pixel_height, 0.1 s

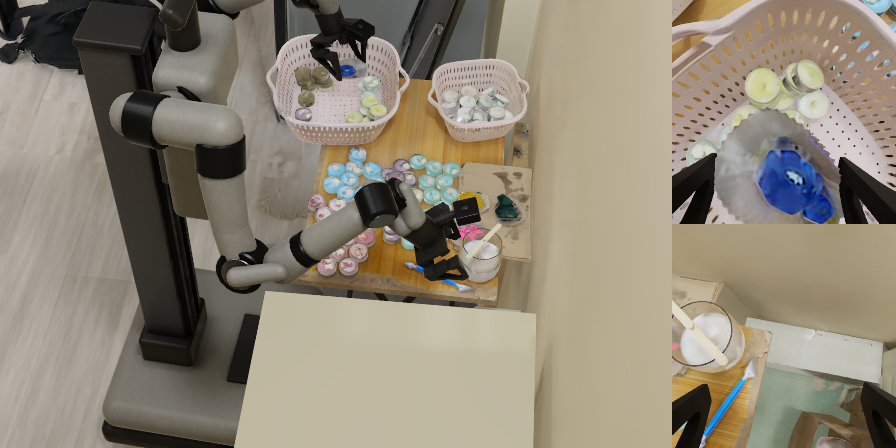R 222 1598 1201, 67 74 5, 8 -1 -100, 89. L 30 1640 1738, 36 87 -35, -69 0 -72, 71. Base. Camera 1782, 0 78 62, 100 0 0

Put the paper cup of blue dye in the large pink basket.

R458255184500500500501 L347067140500499500498 B500500500
